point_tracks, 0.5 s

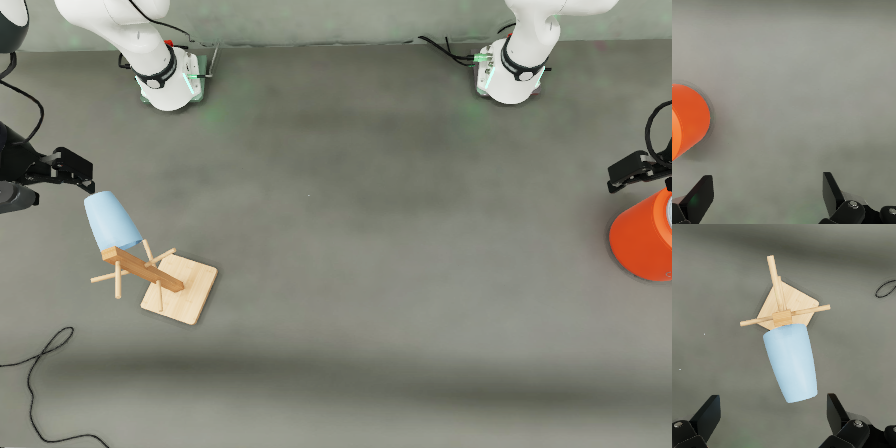R -441 -48 654, 6 33 94, -98 20 -1, 89. L 491 -60 651, 3 31 95, -100 2 3, 89. Camera 1052, -3 -35 -94
0: (4.7, 158.9, 0.541)
1: (99.2, 188.0, 0.655)
2: (33.2, 201.2, 0.654)
10: (699.0, 151.7, 0.537)
11: (603.7, 188.2, 0.653)
12: (672.3, 186.4, 0.650)

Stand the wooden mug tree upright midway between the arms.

0: (30.4, 233.6, 0.551)
1: (114.9, 236.5, 0.674)
2: (49.7, 259.9, 0.663)
